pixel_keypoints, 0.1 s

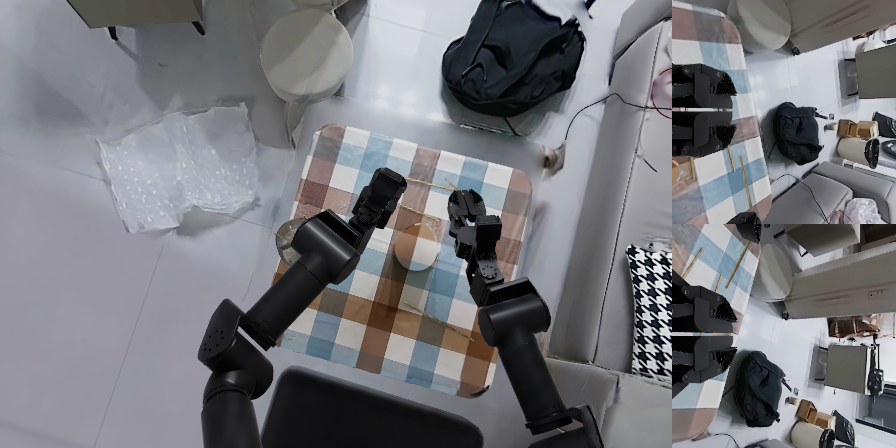R 291 -65 1345, -5 -77 64, 100 -6 1, 3. L 129 -107 1350, 35 -54 77, 88 47 -7, 3. Camera 1520, 1 -16 -99

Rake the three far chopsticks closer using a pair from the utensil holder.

R636516500622456500629455500 L541467499559430499553425499
